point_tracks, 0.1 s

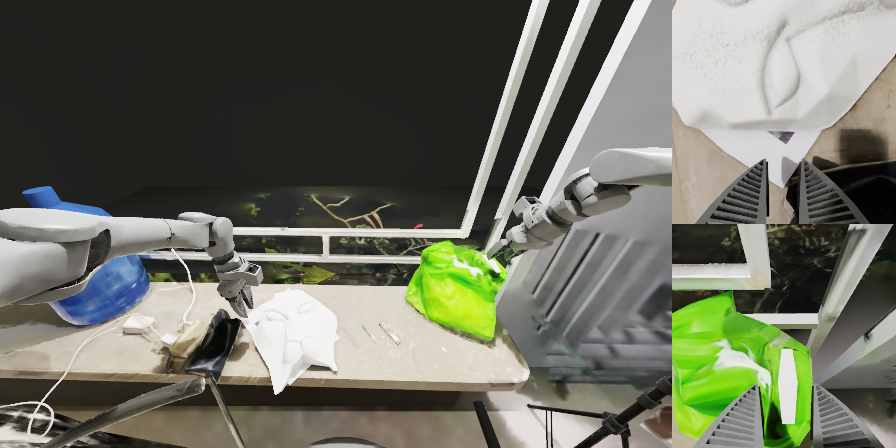R 538 106 762, 1 53 85, 100 1 -1, 49. L -308 299 800, 7 85 53, -18 53 -83, 30. Base. Camera 732, 0 -86 -50
0: (524.0, 238.7, 0.660)
1: (488.5, 255.9, 0.762)
2: (509.6, 256.2, 0.761)
10: (237.0, 285.8, 0.737)
11: (243.5, 316.4, 0.779)
12: (250.6, 304.4, 0.820)
base: (0.000, 0.000, 0.000)

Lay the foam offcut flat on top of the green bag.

0: (527.1, 237.3, 0.649)
1: (490.5, 254.9, 0.751)
2: (512.3, 255.2, 0.750)
10: (237.0, 285.7, 0.736)
11: (243.4, 316.4, 0.779)
12: (250.6, 304.3, 0.821)
